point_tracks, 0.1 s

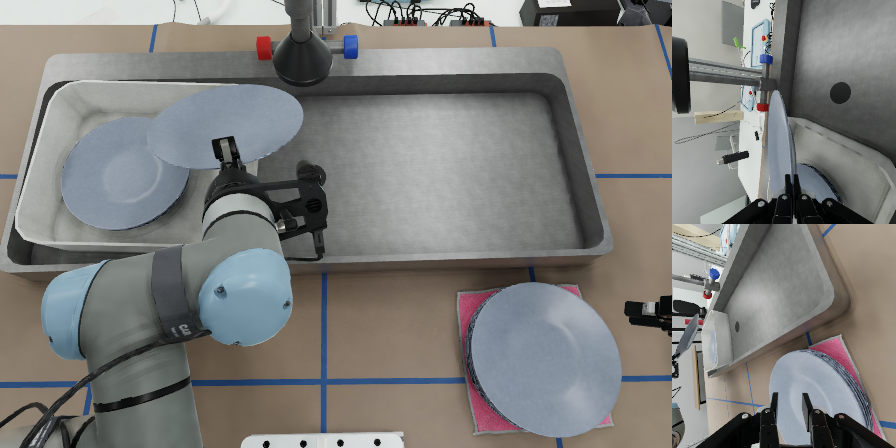R 443 132 638, -71 2 70, 62 49 62, 32. L -145 -86 613, -23 -49 84, 11 84 52, 4. Camera 801, 2 -35 -94
0: (749.6, 325.9, 0.554)
1: (633.5, 307.2, 0.622)
2: (640.1, 320.0, 0.654)
10: (237.2, 201.1, 0.513)
11: (235.5, 170.9, 0.620)
12: (231.5, 155.5, 0.607)

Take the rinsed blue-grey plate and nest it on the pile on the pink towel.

0: (686.0, 278.1, 0.549)
1: (579.2, 248.6, 0.611)
2: (582.5, 268.4, 0.645)
10: (259.9, 155.9, 0.461)
11: (276.2, 145.3, 0.577)
12: (276.5, 130.1, 0.570)
